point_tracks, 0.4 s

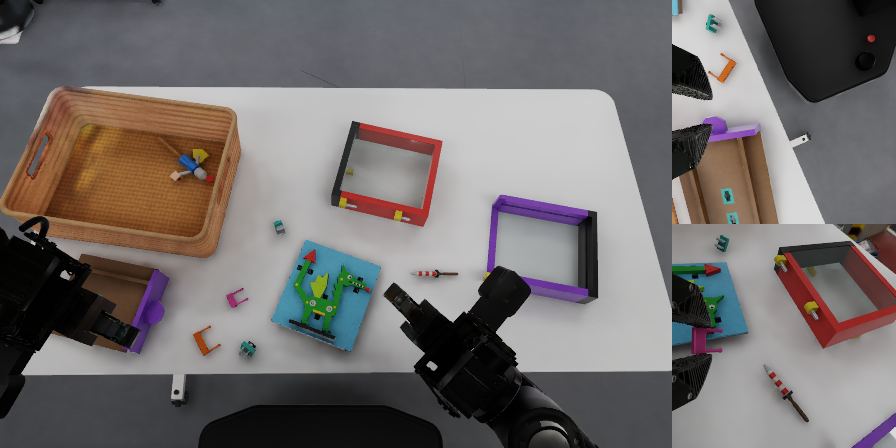R 105 121 797, -21 -21 95, 71 63 30, 25. L -313 154 700, -1 38 92, -92 -37 15, 23. Camera 872, 2 -39 -92
0: (429.2, 328.3, 0.683)
1: (390.9, 289.7, 0.791)
2: (409.3, 305.7, 0.804)
10: (78.8, 313.0, 0.589)
11: (106.1, 324.7, 0.703)
12: (131.8, 336.9, 0.696)

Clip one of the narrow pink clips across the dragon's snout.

0: (422.2, 312.7, 0.682)
1: (390.3, 286.5, 0.796)
2: (396.2, 296.2, 0.801)
10: (78.7, 313.2, 0.589)
11: (105.6, 324.6, 0.703)
12: (131.9, 337.1, 0.696)
